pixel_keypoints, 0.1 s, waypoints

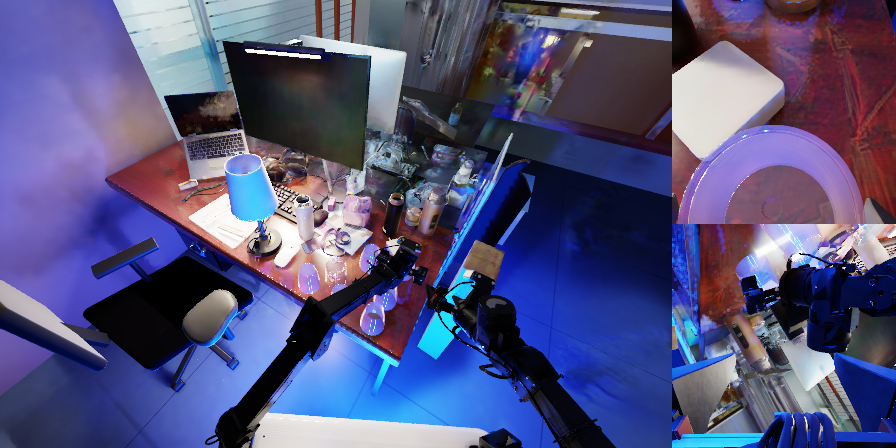R 272 178 697, -21 -31 93, -86 -39 -33, 87. L 239 138 956, 40 -8 91, 86 37 -35, 87. Camera 846, 0 -69 -73

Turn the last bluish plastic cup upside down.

R637650499621614501589592496 L558568424583565426549543434
